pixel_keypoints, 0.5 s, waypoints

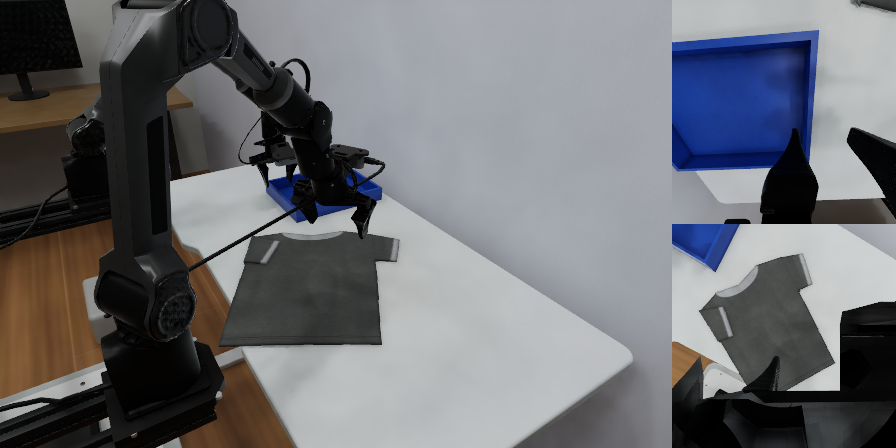R 3 -3 826, 15 69 71, 87 25 -43, 100. L -162 -122 1243, -1 85 53, -89 24 -39, 60. Camera 602, 0 -87 -50

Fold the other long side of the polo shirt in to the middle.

R488425520471487516526511519 L442368509431435503460425508
